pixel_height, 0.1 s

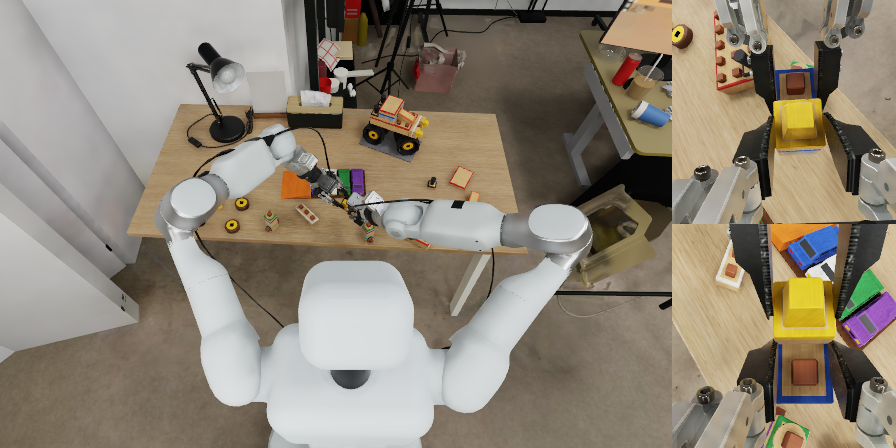R 44 1029 735, -37 70 61, 57 -35 74, 31. L 23 1004 739, 62 78 -10, -56 35 -75, 30. Camera 1177, 0 84 55, 100 1 0

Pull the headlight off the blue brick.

R353209141499501498487 L345201187501500499488
